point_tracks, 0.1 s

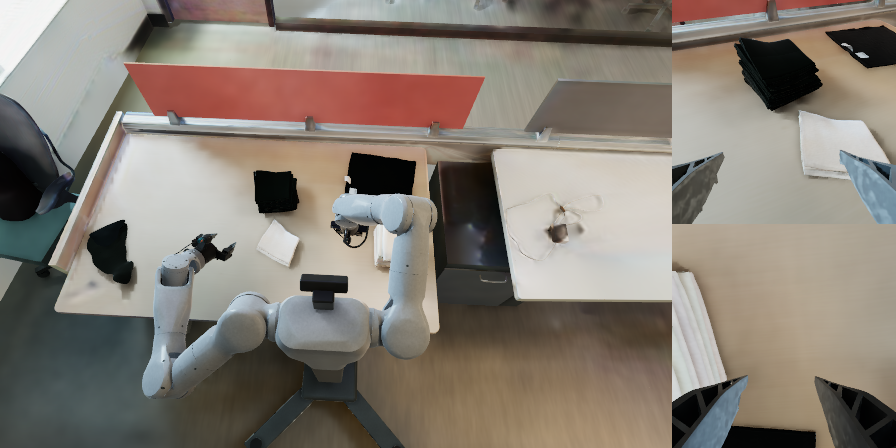R 56 39 1415, 5 33 94, -99 -13 10, 45. L -414 62 1337, 35 -38 86, 91 37 -20, 83. Camera 1414, 0 -47 -88
0: (349.7, 223.8, 1.302)
1: (358.3, 235.1, 1.412)
2: (342.0, 232.8, 1.419)
10: (203.6, 255.4, 1.234)
11: (236.7, 246.0, 1.326)
12: (213.4, 235.5, 1.347)

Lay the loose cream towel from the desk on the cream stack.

0: (345.7, 224.4, 1.305)
1: (354.5, 235.5, 1.415)
2: (338.1, 233.3, 1.421)
